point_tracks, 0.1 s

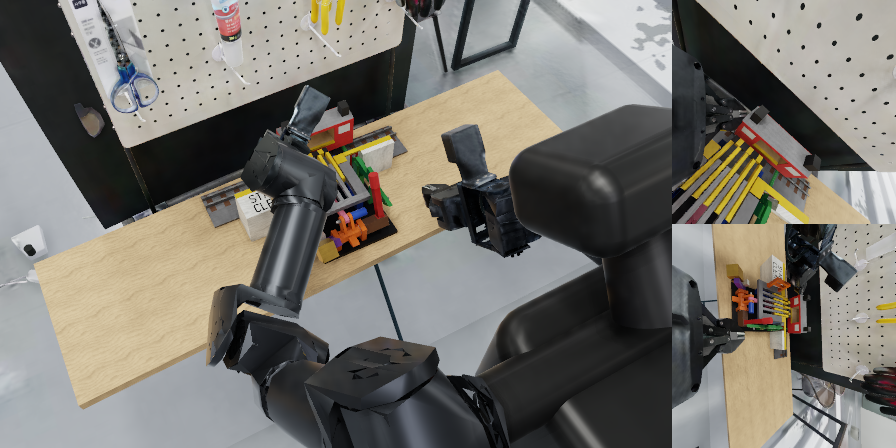R 160 -50 1003, -34 -20 92, 89 -37 25, 0. L -114 -148 1138, -16 -26 95, 86 43 26, 0. Camera 1080, 0 -56 -83
0: (469.5, 207.0, 0.893)
1: (425.5, 196.6, 1.000)
2: (435.5, 192.4, 1.005)
10: (281.5, 156.4, 1.024)
11: (281.4, 149.7, 1.141)
12: (272.1, 144.9, 1.136)

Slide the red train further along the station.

0: (469.4, 207.0, 0.893)
1: (425.3, 196.7, 1.000)
2: (435.4, 192.5, 1.005)
10: (297.3, 148.6, 1.030)
11: (295.7, 142.4, 1.147)
12: (286.6, 137.5, 1.141)
